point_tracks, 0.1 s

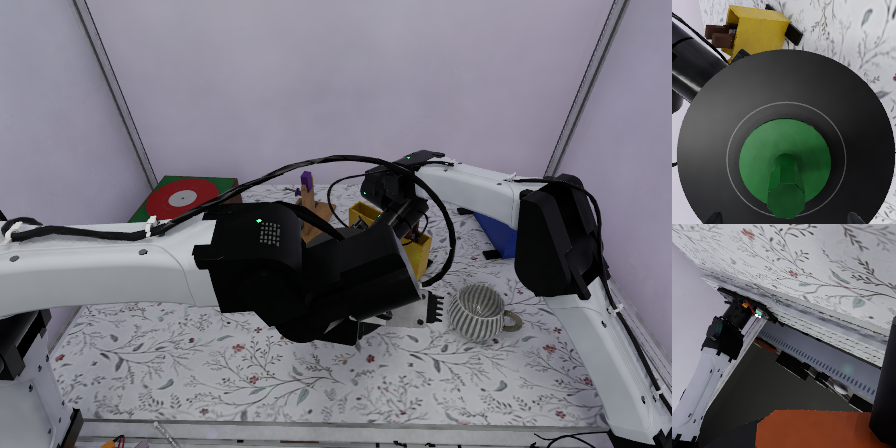R 13 93 654, -69 72 -12, 72 69 3, 20. L 18 88 509, 25 7 96, -10 99 -5, 55. Camera 654, -2 -76 -65
0: (389.9, 227.8, 0.668)
1: (335.1, 269.7, 0.654)
2: (351.7, 285.5, 0.655)
10: (324.0, 299.4, 0.393)
11: (346.6, 316.9, 0.507)
12: (352.1, 261.2, 0.511)

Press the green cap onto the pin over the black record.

0: (389.4, 227.8, 0.668)
1: (338.3, 273.1, 0.651)
2: (346.6, 281.2, 0.652)
10: (292.8, 249.3, 0.359)
11: (325.5, 280.7, 0.473)
12: (329.7, 219.8, 0.477)
